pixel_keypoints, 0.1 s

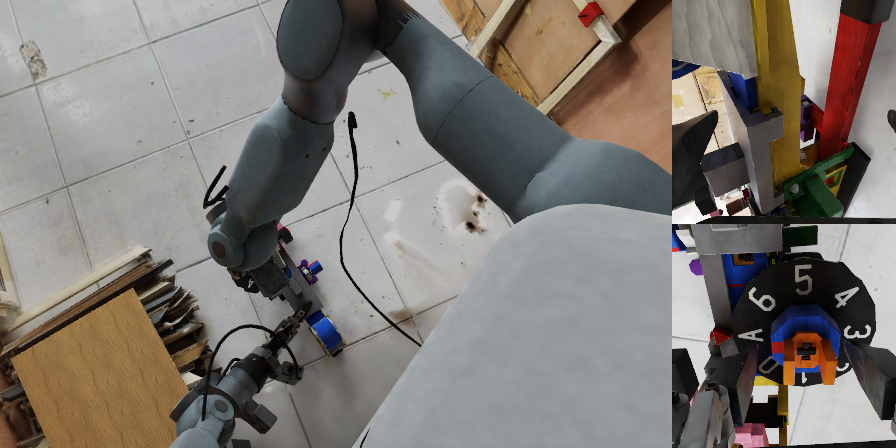R -161 74 1088, -10 18 98, -81 56 -18, 58. L -68 183 1125, 52 -54 66, -38 54 75, 101. Camera 1181, 0 -32 -95

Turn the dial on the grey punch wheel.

R417546508434542507404573507 L432693500458649498476614502
